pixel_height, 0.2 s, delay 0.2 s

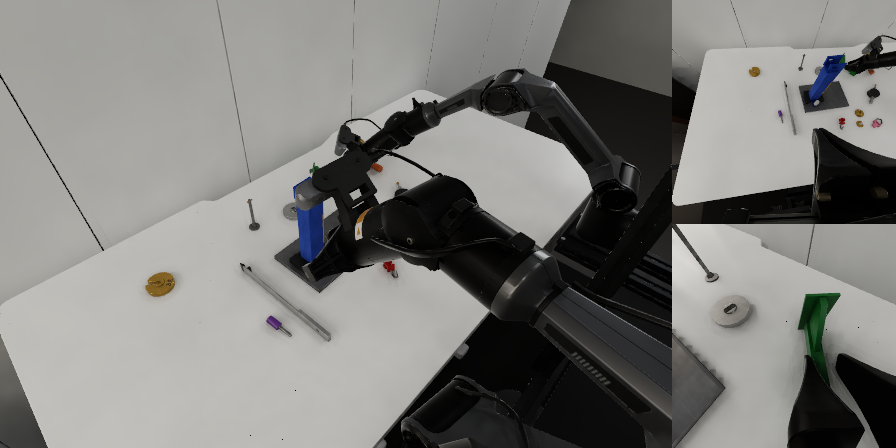R -2 663 869, -71 70 7, 10 0 100, 29. L -3 394 362, -40 76 51, 77 -3 64, 0. Camera 686, 0 69 72, 100 0 0

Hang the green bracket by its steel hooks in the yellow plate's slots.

R332181015500499500501 L334249292
